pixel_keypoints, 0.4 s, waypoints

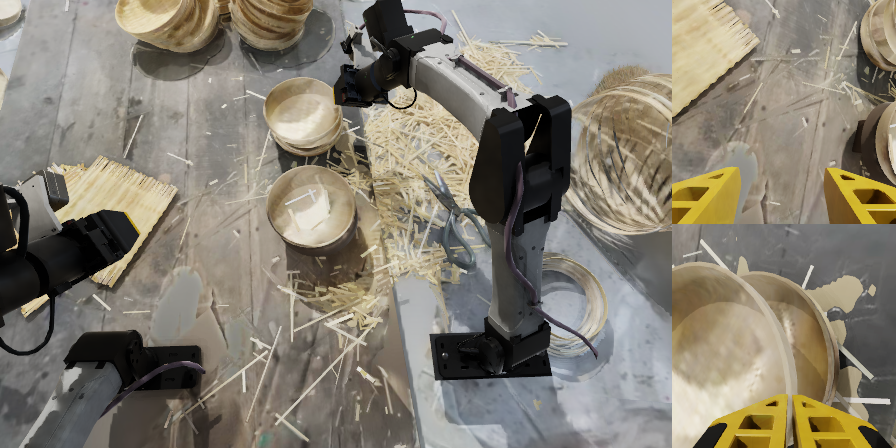R 11 -260 753, -54 1 84, 84 -10 54, 1. L -308 15 504, 12 -28 95, 87 -43 -24, 42. Camera 698, 3 -38 -93

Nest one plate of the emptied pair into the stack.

R544283517505310518510312513 L201568500297501499263531501
